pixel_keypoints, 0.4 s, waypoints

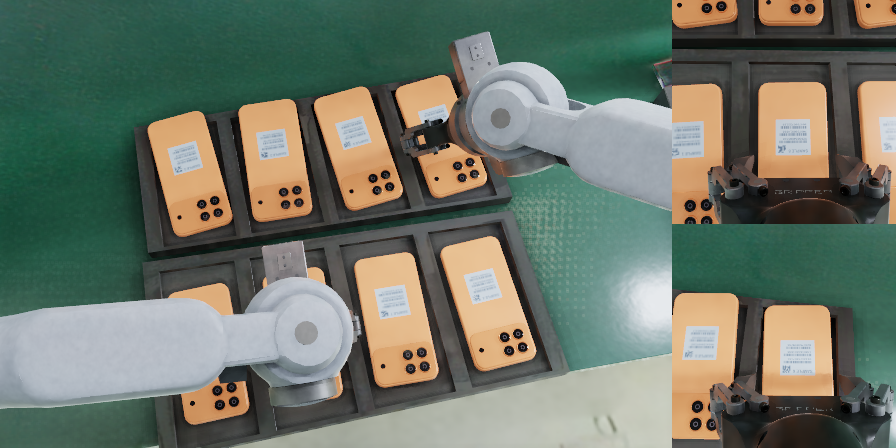R 138 -117 1091, -11 -4 99, 95 -29 9, 87. L -40 133 1006, -2 12 99, 99 -16 4, 87. Camera 1022, 0 -33 -94

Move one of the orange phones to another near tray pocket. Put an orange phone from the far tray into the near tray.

R628361508568387507641354507 L464669510508657509425677509
